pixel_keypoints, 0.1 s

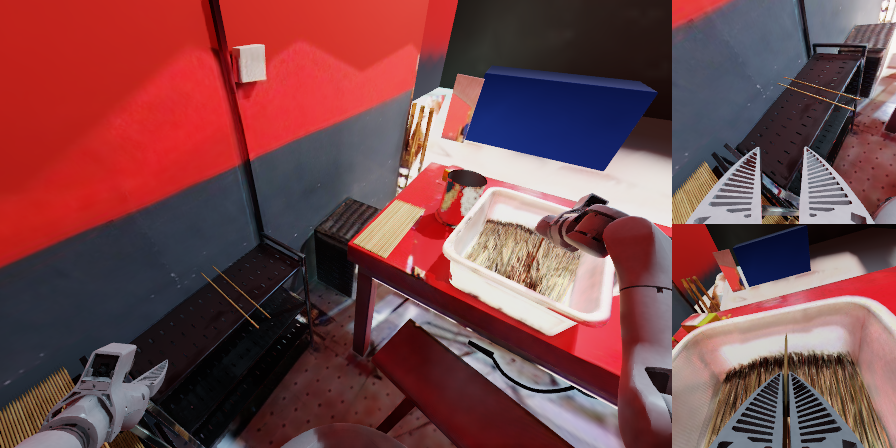R 626 22 809, 41 4 91, 74 57 -35, 5. L -391 293 559, -25 10 96, 95 22 23, 53. Base. Camera 642, 0 -78 -63

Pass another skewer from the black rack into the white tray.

R720515509704513506709518510 L281755500333714501290709499 B500500500
